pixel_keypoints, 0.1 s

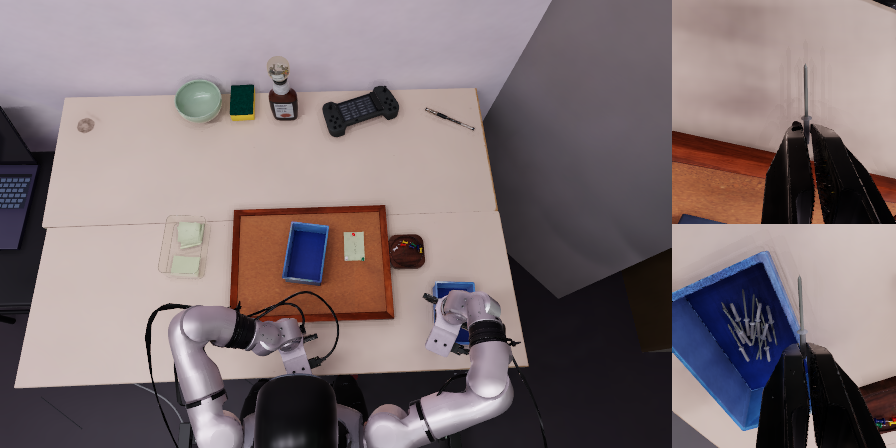R 237 212 1037, -1 34 94, -92 -37 12, 3. L -103 274 1056, -3 36 93, -94 31 -15, 4. Camera 1130, 1 -35 -94

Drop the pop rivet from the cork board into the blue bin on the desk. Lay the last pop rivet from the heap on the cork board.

R636622507625639506618634506 L468670507467683507474677506
